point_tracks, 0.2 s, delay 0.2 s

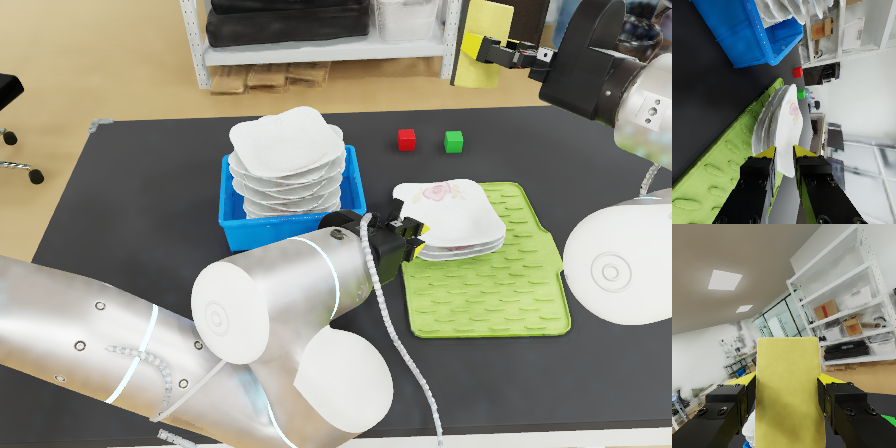R 183 -211 676, -65 -48 59, 72 -15 68, 56. L 115 22 809, 58 -18 79, 26 -88 -39, 17. Camera 686, -3 -70 -71
0: (579.5, 81.0, 0.606)
1: (471.1, 45.7, 0.650)
2: (505.2, 49.8, 0.702)
10: (371.5, 258.2, 0.714)
11: (420.2, 227.9, 0.802)
12: (412.1, 250.2, 0.816)

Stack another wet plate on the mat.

0: (579.6, 81.0, 0.606)
1: (480.8, 46.8, 0.664)
2: (496.6, 48.7, 0.688)
10: (339.1, 249.6, 0.682)
11: (387.9, 216.0, 0.774)
12: (381.0, 239.4, 0.787)
